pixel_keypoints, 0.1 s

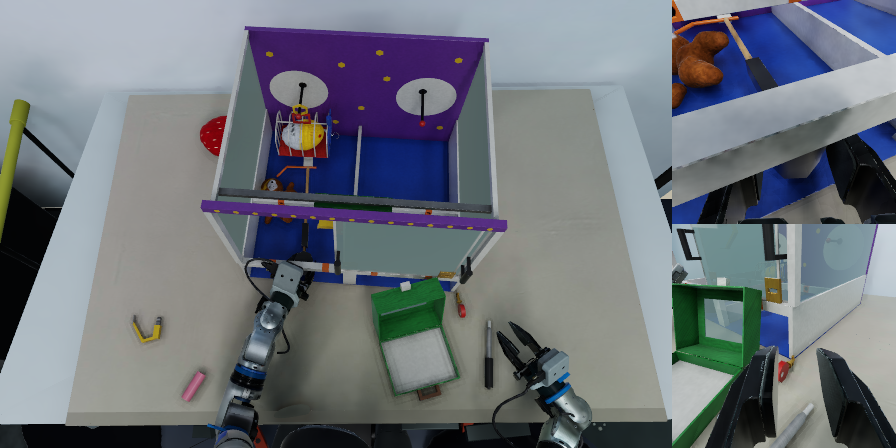R 329 208 929, -55 -76 34, 83 -51 21, 29. L -68 81 1056, 38 -68 63, 91 39 -12, 38. Camera 1044, -1 -39 -92

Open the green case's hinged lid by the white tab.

R714743500659673499681650501 L438621503469559504461554500
